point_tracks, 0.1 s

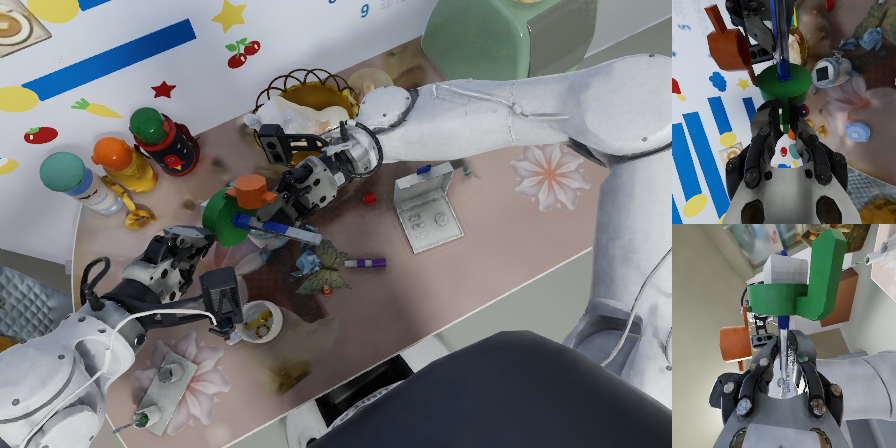R -102 -6 581, -77 60 -23, 19 56 81, 13. L -189 19 556, 34 -58 74, 1 79 62, 8. Camera 914, 0 -26 -97
0: (329.6, 172.5, 0.609)
1: (261.2, 213.4, 0.568)
2: (268.8, 226.4, 0.594)
10: (137.4, 301.4, 0.467)
11: (200.6, 245.9, 0.565)
12: (196.2, 230.0, 0.547)

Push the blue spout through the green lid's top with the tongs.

0: (328.5, 172.2, 0.609)
1: (261.4, 215.4, 0.574)
2: (266.1, 223.3, 0.590)
10: (137.6, 301.5, 0.467)
11: (200.4, 243.7, 0.562)
12: (197.3, 232.6, 0.550)
